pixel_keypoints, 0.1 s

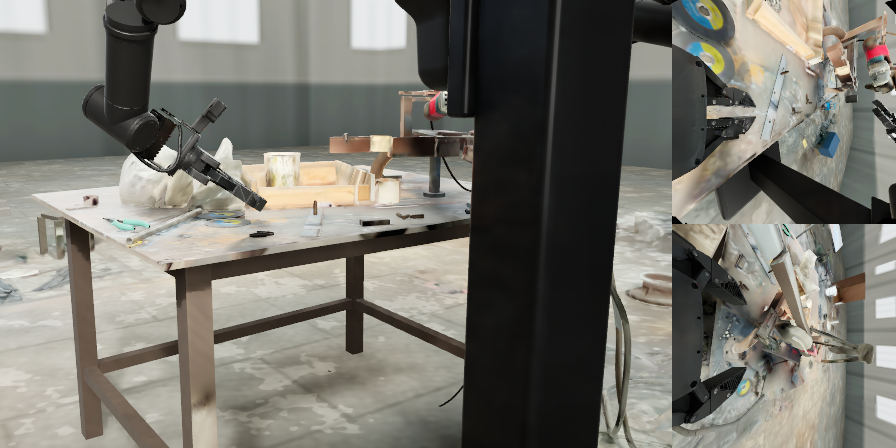R 401 -264 1519, -54 42 73, 76 -13 64, 108. L -157 -43 1345, 79 53 33, 26 20 -95, 19. Camera 277, 0 -98 -19

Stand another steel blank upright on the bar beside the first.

L361426475414479478411475475
